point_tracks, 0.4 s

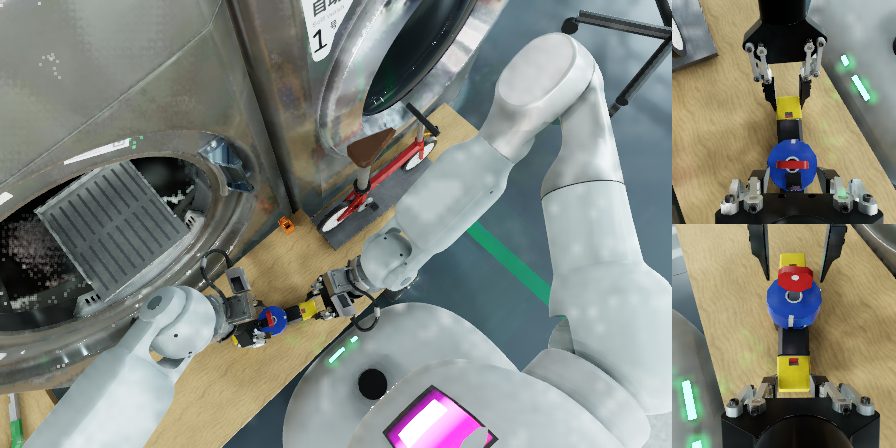R -57 192 903, -48 43 76, -36 -89 28, 37. L -147 203 830, 25 22 94, 29 91 -29, 54. Camera 1180, 0 -31 -95
0: (336.3, 292.4, 0.811)
1: (315.4, 320.0, 0.895)
2: (307.0, 296.5, 0.911)
10: (238.6, 320.9, 0.717)
11: (270.3, 337.9, 0.819)
12: (262.0, 303.4, 0.841)

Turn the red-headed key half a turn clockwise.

0: (336.2, 292.3, 0.811)
1: (314.2, 316.6, 0.897)
2: (308.1, 299.7, 0.909)
10: (258.9, 313.6, 0.715)
11: (274.1, 337.2, 0.817)
12: (266.0, 302.6, 0.840)
